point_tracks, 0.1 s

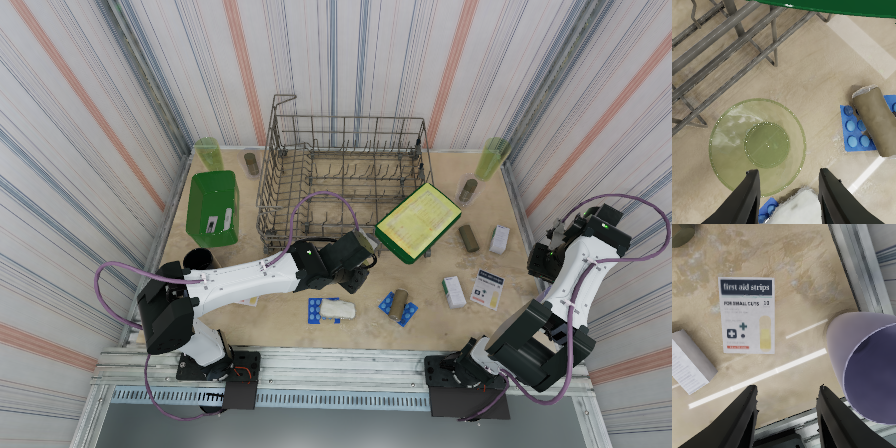R 478 118 834, 8 37 92, 90 38 -23, 32. L 51 110 872, 41 9 91, 73 57 -38, 31. Camera 952, 0 -54 -84
0: (564.8, 259.9, 0.723)
1: (527.1, 269.6, 0.840)
2: (549.6, 278.6, 0.828)
10: (337.2, 269.8, 0.763)
11: (364.6, 274.9, 0.862)
12: (349.1, 262.3, 0.882)

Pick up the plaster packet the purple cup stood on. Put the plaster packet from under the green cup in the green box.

0: (542.8, 256.6, 0.748)
1: (500.0, 265.6, 0.868)
2: (538.9, 282.1, 0.845)
10: (314.4, 276.9, 0.772)
11: (345.8, 288.5, 0.870)
12: (316.3, 267.9, 0.901)
